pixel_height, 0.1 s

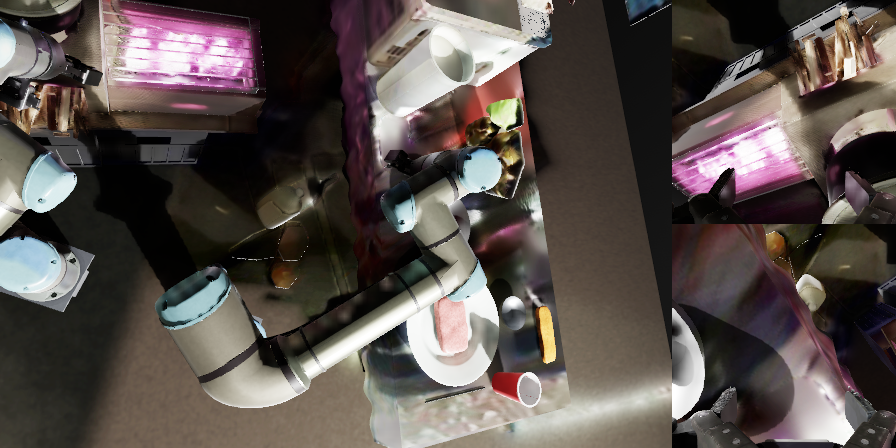R 538 775 299, 18 95 27, -88 3 48, 88. L -162 857 454, 16 87 46, -94 0 33, 87. Camera 1276, 41 89 19, 91 -42 0

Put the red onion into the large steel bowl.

R373157501512496500500 L067061419500500500501
